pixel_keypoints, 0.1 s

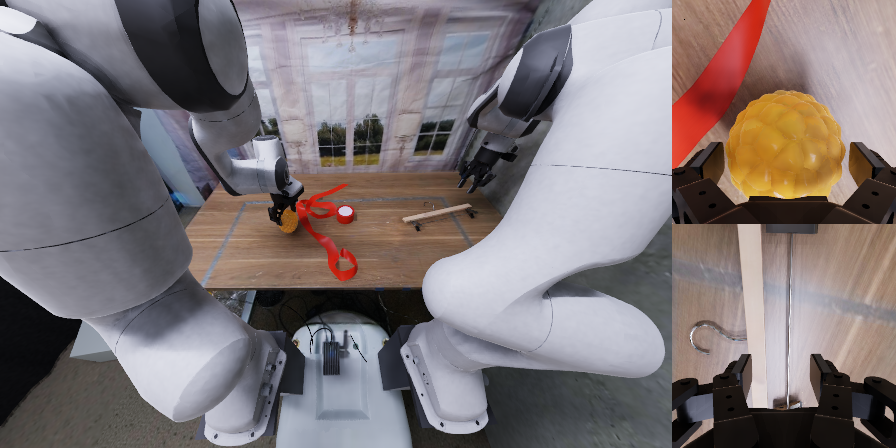R 538 -154 777, -20 77 61, 26 64 -73, 42. L -207 -29 792, 0 68 73, -47 65 -60, 85. Camera 636, -2 -68 -73

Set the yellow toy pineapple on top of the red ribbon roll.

R649402500625440494634449506 L445460515443506509460480517
